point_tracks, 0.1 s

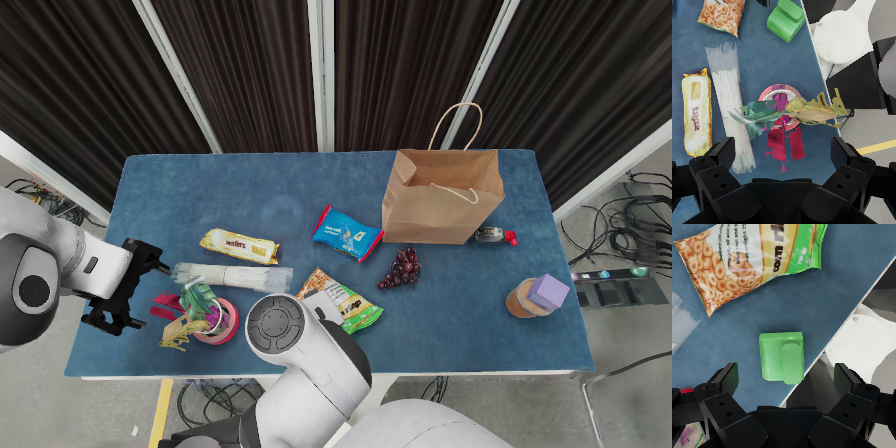R -76 241 724, -2 38 92, 56 77 -31, 85. L -318 126 625, 21 45 87, -28 88 -39, 85. Camera 869, -1 -41 -91
0: (292.6, 338.8, 0.613)
1: (284.8, 321.7, 0.740)
2: (312.4, 367.3, 0.708)
10: (98.6, 273.6, 0.521)
11: (138.0, 326.6, 0.605)
12: (166.7, 268.8, 0.646)

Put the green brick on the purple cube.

0: (282.7, 339.9, 0.634)
1: (277.4, 325.9, 0.761)
2: (305.5, 369.0, 0.725)
10: (98.5, 273.7, 0.521)
11: (137.9, 326.7, 0.604)
12: (166.6, 268.7, 0.646)
